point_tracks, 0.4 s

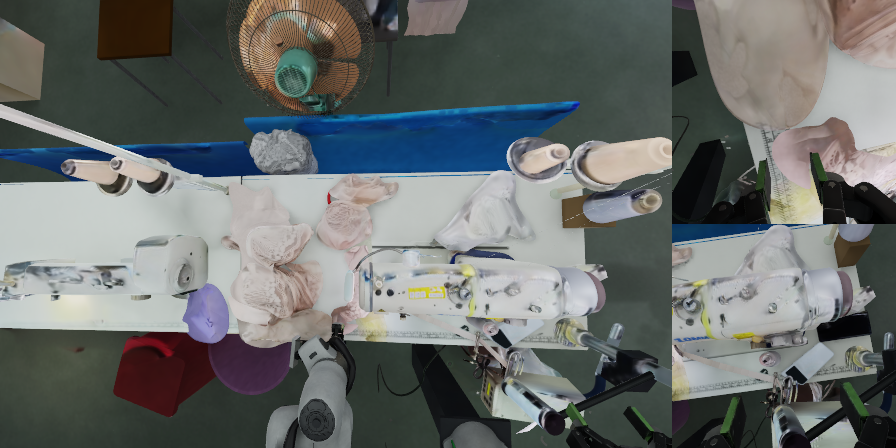R 443 311 460, 11 -42 90, 99 1 -11, 87. L 13 339 839, 14 -7 99, 3 -100 -7, 42. Camera 902, -10 -5 -99
0: (668.2, 503.2, 0.352)
1: (563.2, 405.1, 0.466)
2: (633.2, 410.3, 0.454)
10: (334.5, 355.4, 0.720)
11: (340.5, 324.4, 0.837)
12: (339.9, 343.8, 0.841)

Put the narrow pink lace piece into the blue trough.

10: (334.8, 354.1, 0.729)
11: (340.7, 323.6, 0.845)
12: (340.1, 342.7, 0.850)
